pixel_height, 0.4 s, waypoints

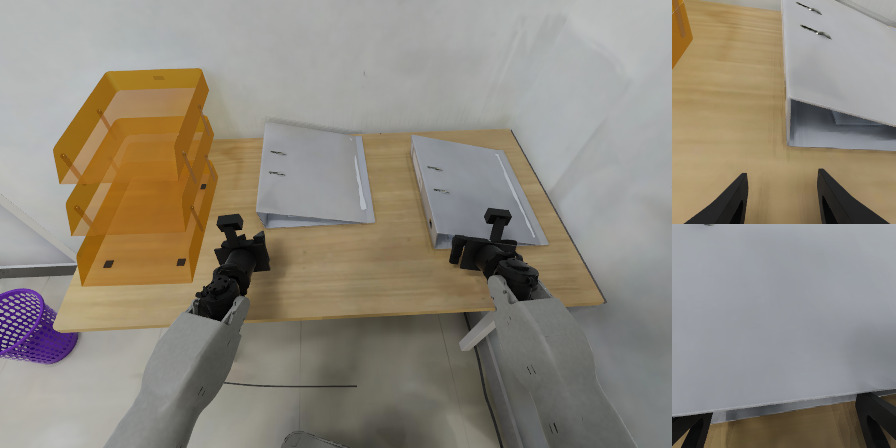R 319 665 424, 5 61 79, 99 6 -11, 87. L -197 635 424, 2 41 91, 99 -13 3, 43. Base. Head 16 55. Camera 694, -1 81 59, 100 1 0

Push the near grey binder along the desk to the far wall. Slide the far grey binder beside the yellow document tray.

R471226029499500500501 L250243077498500500501 B500500500
